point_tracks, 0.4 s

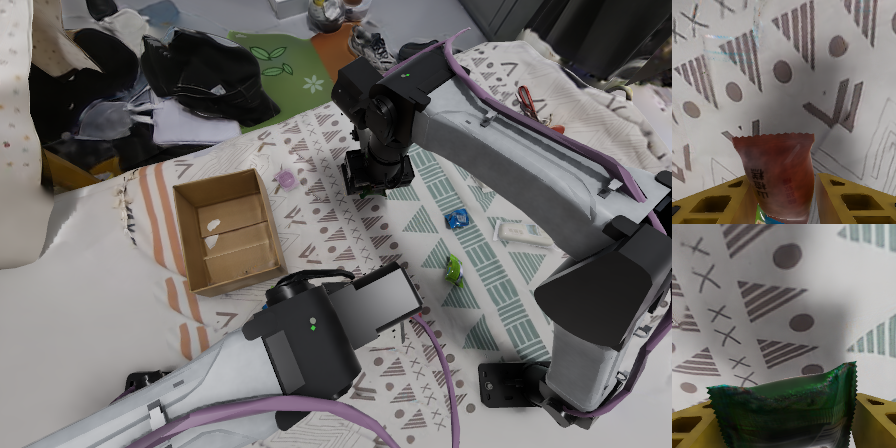R 66 -71 524, -7 29 96, 98 -17 12, 55. L -2 149 436, 9 26 96, 2 97 -26, 29. Camera 551, 1 -29 -96
0: (385.3, 153.1, 0.409)
1: (351.3, 189.7, 0.519)
2: (389.2, 183.6, 0.528)
10: (325.8, 325.3, 0.321)
11: (335.2, 334.2, 0.430)
12: (334.7, 301.8, 0.443)

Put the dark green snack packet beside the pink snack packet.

0: (366.0, 165.6, 0.420)
1: (338.3, 197.0, 0.532)
2: (375.5, 196.8, 0.536)
10: (325.7, 325.4, 0.321)
11: (335.3, 333.5, 0.430)
12: (334.7, 302.6, 0.442)
